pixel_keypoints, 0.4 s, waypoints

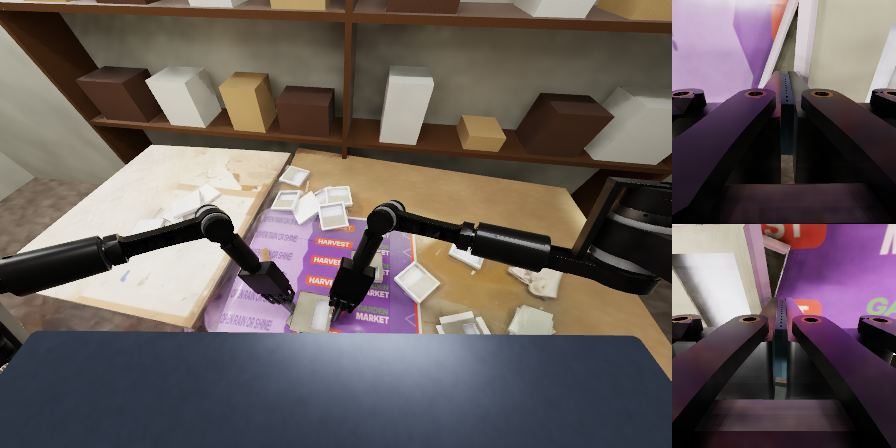R -1 275 687, -29 81 52, 94 33 0, 0. L -138 257 704, 32 71 63, 93 -10 -36, 0. Base. Camera 773, 0 -61 -79

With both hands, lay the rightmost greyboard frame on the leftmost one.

R508597505493633504499636505 L434593504456623504451623504
